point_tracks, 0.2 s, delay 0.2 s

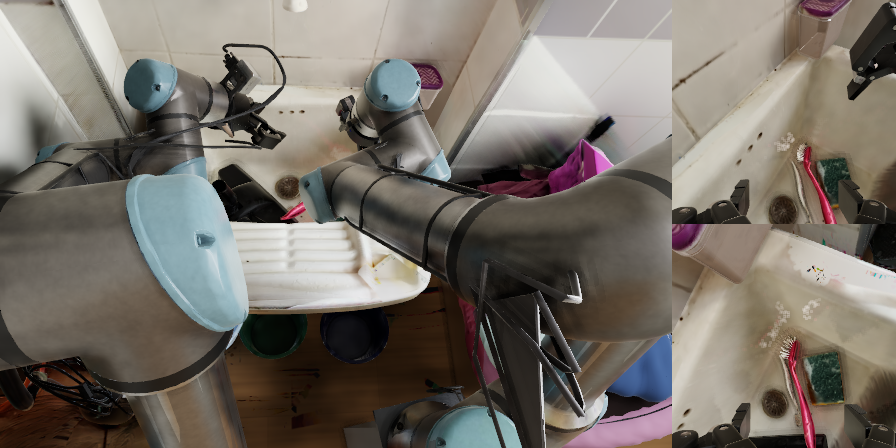R 36 -161 973, -15 12 98, 47 88 -4, 77. L -130 -201 944, 44 -1 90, 57 77 -27, 74. Camera 862, 10 -40 -91
0: (365.9, 126.5, 0.855)
1: (342.5, 124.9, 0.975)
2: (364.5, 166.3, 0.971)
10: (232.3, 111.1, 0.836)
11: (283.4, 140.4, 0.931)
12: (258.2, 106.8, 0.957)

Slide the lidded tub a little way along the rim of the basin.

0: (425.5, 104.1, 0.847)
1: (407.1, 78.4, 0.950)
2: (407.6, 127.8, 0.975)
10: (232.3, 111.1, 0.836)
11: (283.4, 140.4, 0.931)
12: (258.2, 106.7, 0.957)
